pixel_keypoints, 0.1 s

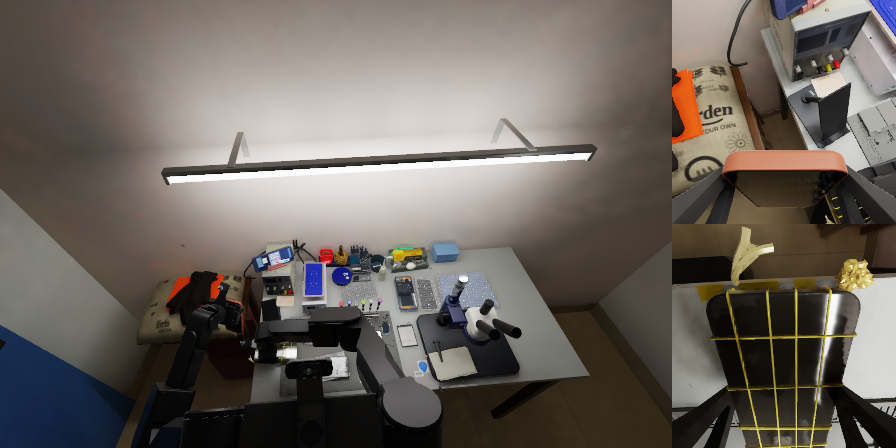R -240 495 1165, 5 69 72, -2 -72 69, 73. L -376 304 1104, 20 4 98, 96 19 -21, 70. Camera 1196, -2 -70 -72

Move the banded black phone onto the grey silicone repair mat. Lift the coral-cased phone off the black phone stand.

R434670506439711502443667511 L378637499403626503391620495
